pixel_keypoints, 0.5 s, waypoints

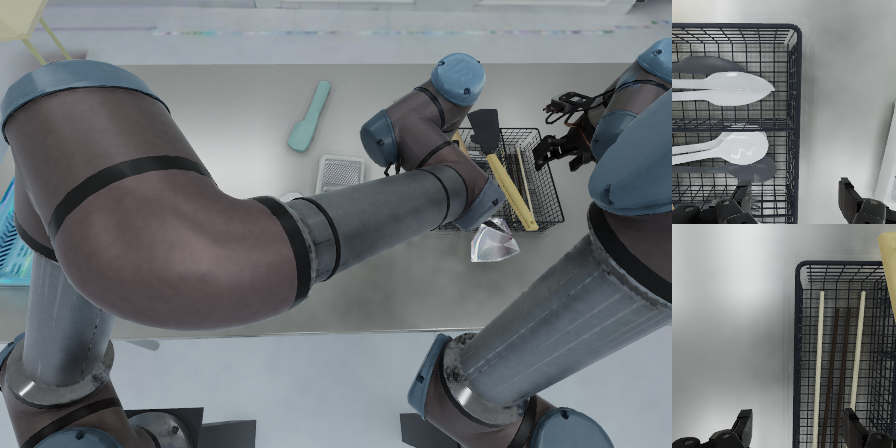R 486 -129 835, -2 35 94, -100 -2 -1, 74. L 174 -131 839, -1 26 97, -100 -2 -1, 72. Camera 764, 2 -44 -90

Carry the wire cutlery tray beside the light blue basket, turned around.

R742382535724425530695425530 L587390536561424532589425531
